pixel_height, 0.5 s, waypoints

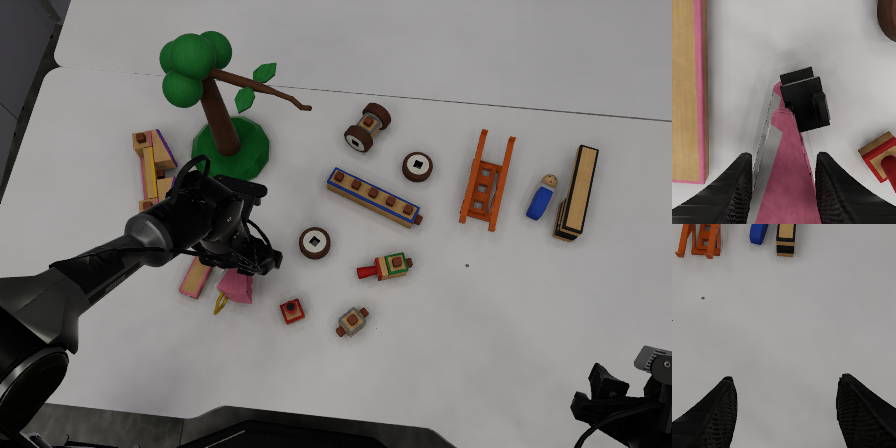R 311 609 44, 13 80 58, 97 1 -24, 49. L -145 787 229, 1 100 -3, 97 -1 -26, 31. Camera 870, 0 94 35, 100 0 0

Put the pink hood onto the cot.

R625382262500500500501 L239259094502499499496
